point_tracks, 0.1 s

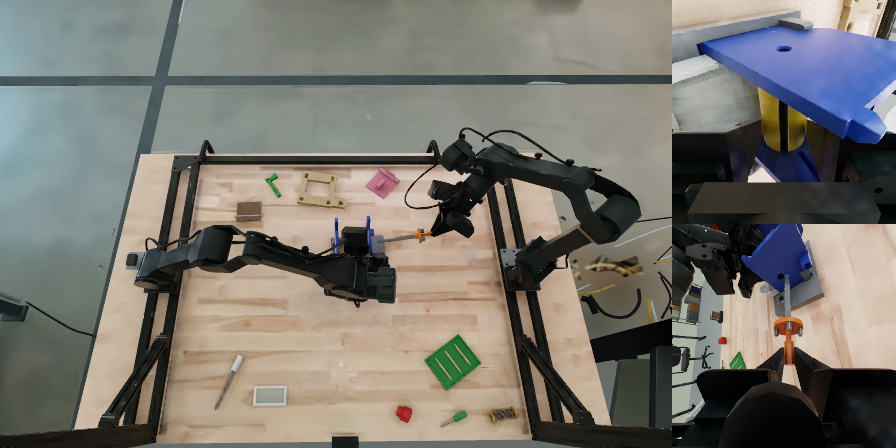R 248 19 999, -54 71 45, 8 -49 87, 11. L 60 75 1024, 22 -32 92, -3 -95 -32, 35. Camera 1027, 1 -42 -91
0: (468.3, 195.7, 0.945)
1: (436.2, 234.8, 0.985)
2: (434.4, 228.6, 1.012)
10: (351.0, 273.7, 0.913)
11: (359.5, 243.5, 1.015)
12: (359.7, 263.3, 1.032)

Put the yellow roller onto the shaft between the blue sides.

0: (468.7, 200.0, 0.961)
1: (435.5, 237.1, 0.998)
2: (434.2, 233.4, 1.016)
10: (351.0, 273.7, 0.913)
11: (359.5, 249.9, 1.021)
12: (359.6, 257.1, 1.027)
